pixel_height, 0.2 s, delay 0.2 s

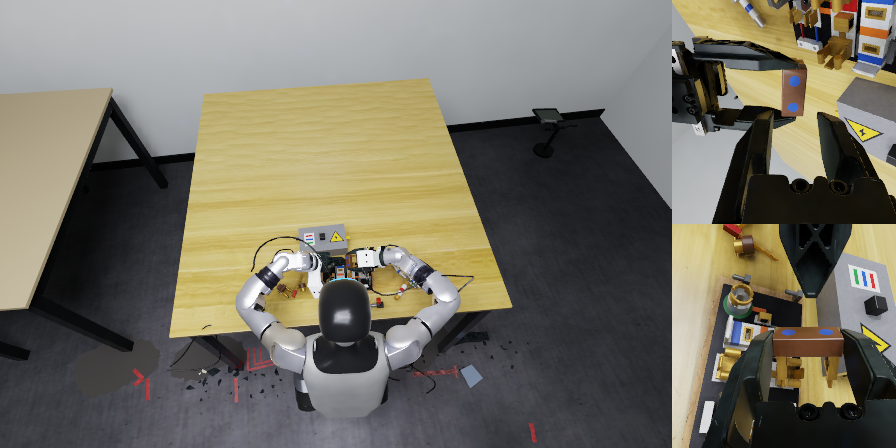R 34 1056 517, -83 53 18, -8 -43 90, 44. L -1 1033 504, 66 66 35, -75 62 25, 30. Camera 1181, -1 85 53, 100 1 0

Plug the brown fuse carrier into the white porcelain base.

R350261125500500500487 L345262132500501496499
